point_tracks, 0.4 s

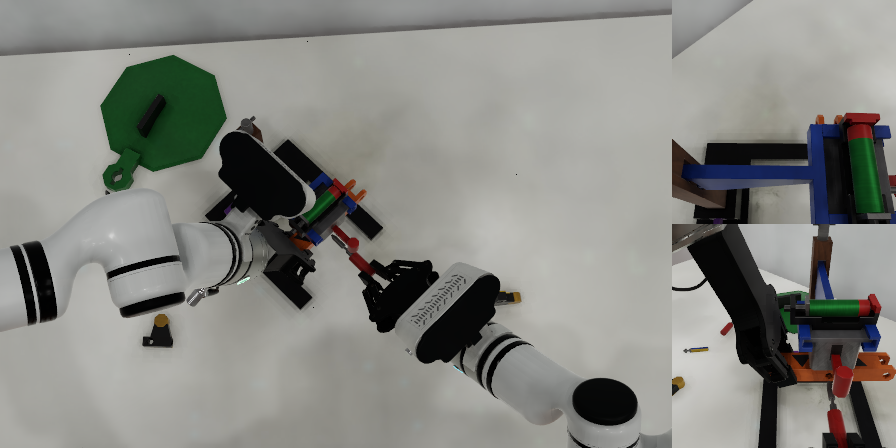R 43 57 934, -54 -35 77, 71 -67 19, 11. L -48 27 944, 23 3 97, 71 68 -19, 23. Camera 1038, 0 -29 -96
0: (442.5, 322.3, 0.842)
1: (364.6, 284.8, 0.931)
2: (384.1, 265.8, 0.937)
10: (259.4, 248.3, 0.827)
11: (306.9, 261.3, 0.940)
12: (280.7, 235.4, 0.948)

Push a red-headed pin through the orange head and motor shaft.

0: (436.1, 314.2, 0.844)
1: (362.7, 274.1, 0.934)
2: (375.3, 261.9, 0.938)
10: (259.5, 248.3, 0.827)
11: (299.9, 254.4, 0.942)
12: (287.6, 242.2, 0.946)
